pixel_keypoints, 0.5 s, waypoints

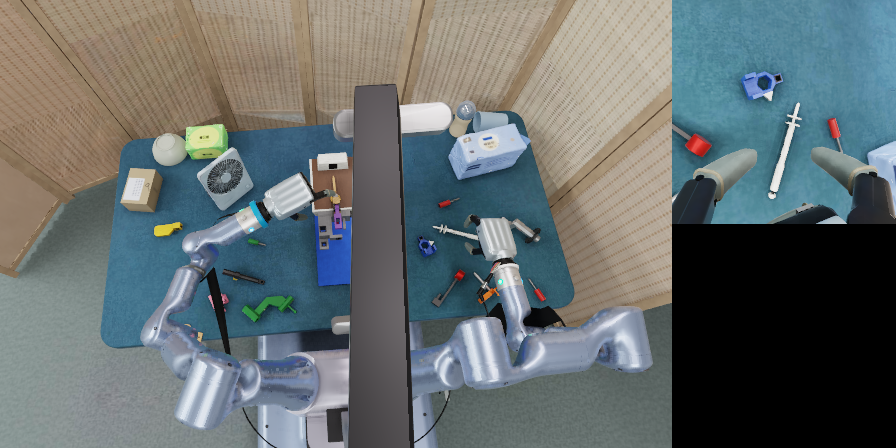R 349 29 1135, -35 2 94, -3 -100 1, 39, tips 3 69 132, 5 130 140, -7 87 84, -25 86 81, -44 91 80. L -46 -49 1090, 59 13 79, 71 -56 -43, 92, tips -1 41 137, -2 150 145, 11 83 87, 29 84 82, 48 90 80. Camera 1253, -1 -37 -93

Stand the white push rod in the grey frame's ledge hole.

R658523533636542534637506537t500501500i500500500r500500500 L417488488464467495438517490t500501500i500499500m500500500
